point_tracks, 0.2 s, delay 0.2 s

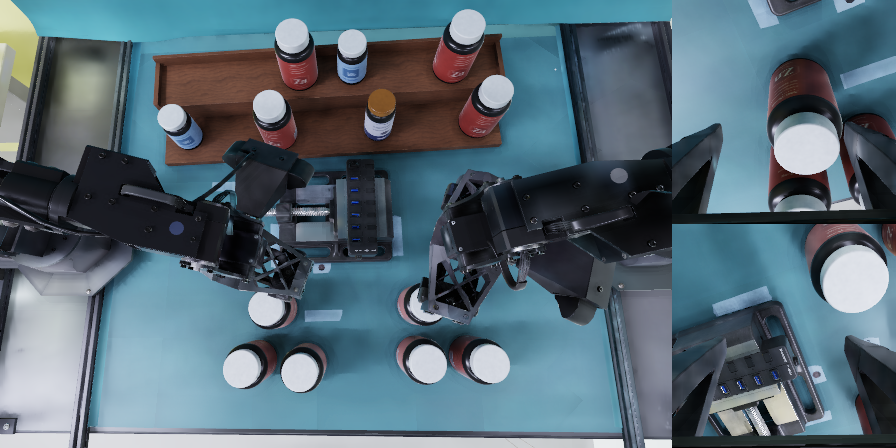R 136 41 478, 5 22 97, -31 93 -20, 65. L -102 57 518, 1 22 97, 94 32 -9, 66. Camera 676, -3 -22 -97
0: (477.2, 239.2, 0.361)
1: (456.2, 225.0, 0.487)
2: (438.4, 290.8, 0.470)
10: (234.7, 253.9, 0.401)
11: (289.1, 278.2, 0.514)
12: (229.1, 256.7, 0.522)

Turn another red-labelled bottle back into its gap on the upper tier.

0: (463.6, 282.5, 0.379)
1: (441.3, 256.5, 0.505)
2: (433.0, 324.0, 0.487)
10: (238.8, 286.6, 0.405)
11: (292.9, 299.3, 0.519)
12: (230.6, 284.6, 0.524)
